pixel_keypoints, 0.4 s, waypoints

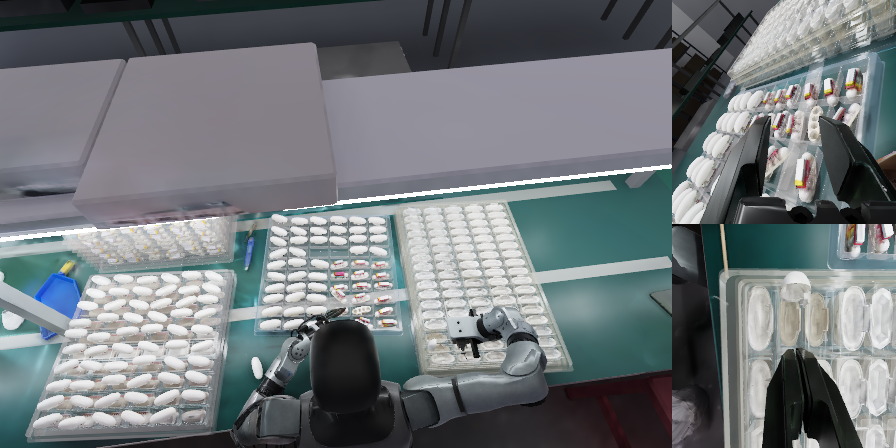R 317 309 929, -41 53 74, -3 -82 58, 0. L 27 262 992, 79 -35 51, 34 93 12, 35. Camera 1079, -3 -57 -82

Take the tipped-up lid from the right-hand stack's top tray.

R652652500620679500618668500 L514659499558659453550624483
